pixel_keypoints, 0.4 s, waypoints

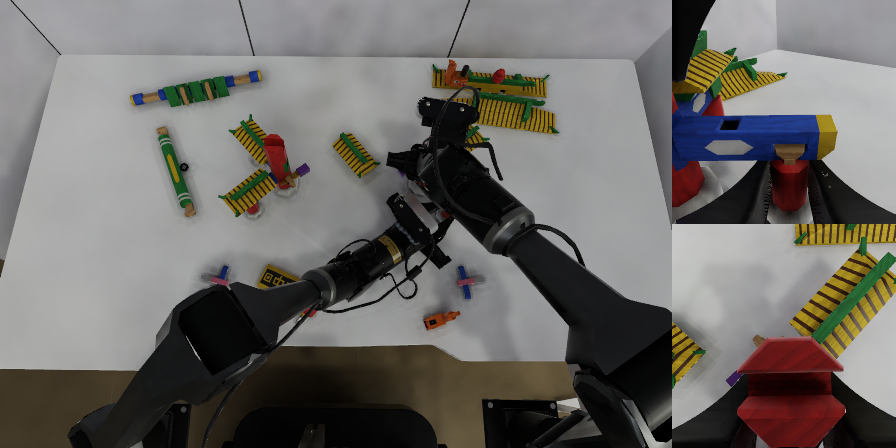R 154 -100 693, 11 -22 97, 98 17 -7, 30. L 193 -24 742, 80 -48 36, 58 78 -24, 22. Camera 750, 0 -29 -96

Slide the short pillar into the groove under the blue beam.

R603420498587408497598411501 L557534498613489503605475496
